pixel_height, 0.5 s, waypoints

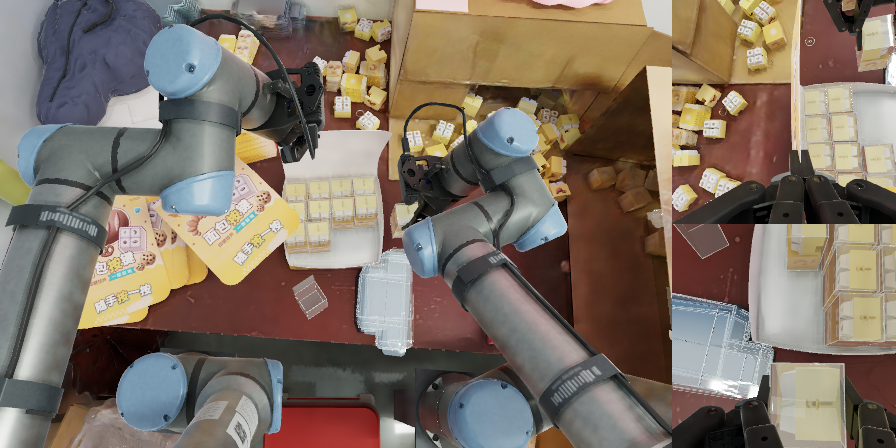R 150 808 329, -33 94 -3, -8 0 100, 45. L -35 628 403, 41 87 28, 5 28 -96, 1. Camera 968, 1 93 36, 100 -1 0

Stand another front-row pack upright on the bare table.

R456199083500504501460 L312134340500500500499
